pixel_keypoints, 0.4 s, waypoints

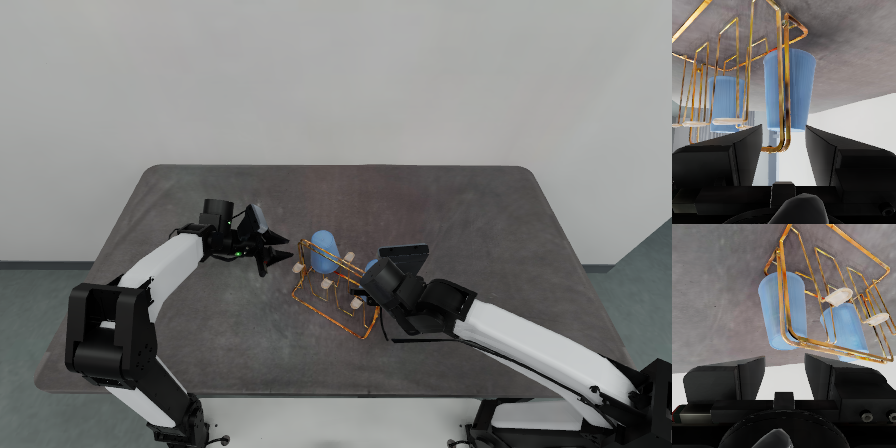R 109 123 697, -5 -7 100, -100 -6 -5, 40. L -120 58 814, 81 13 58, -32 -73 60, 39. Camera 823, 0 -63 -78

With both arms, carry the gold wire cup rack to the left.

R572670552562614535539622529 L403529500448524497454548503
